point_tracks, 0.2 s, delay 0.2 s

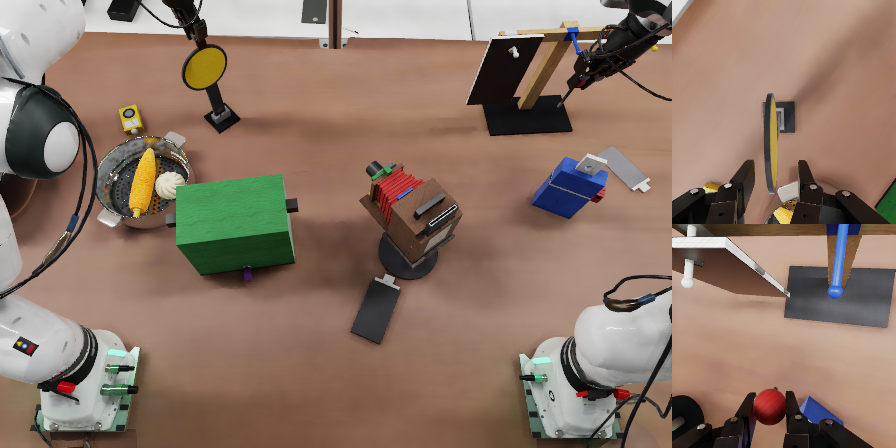R 530 -309 1012, -27 35 90, 94 -8 32, 28. L -323 -427 1072, 3 41 91, 64 69 -33, 40. Camera 1105, 1 -42 -91
0: (624.6, 44.1, 0.904)
1: (570.4, 82.4, 1.004)
2: (587.4, 82.6, 1.020)
10: (178.7, -5.5, 0.963)
11: (203.4, 46.5, 1.063)
12: (189.4, 32.1, 1.082)

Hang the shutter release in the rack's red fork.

0: (652.8, 34.9, 0.905)
1: (605.8, 71.8, 1.017)
2: (614.0, 71.6, 1.020)
10: (179.5, -8.0, 0.969)
11: (202.2, 44.4, 1.069)
12: (187.7, 30.0, 1.087)
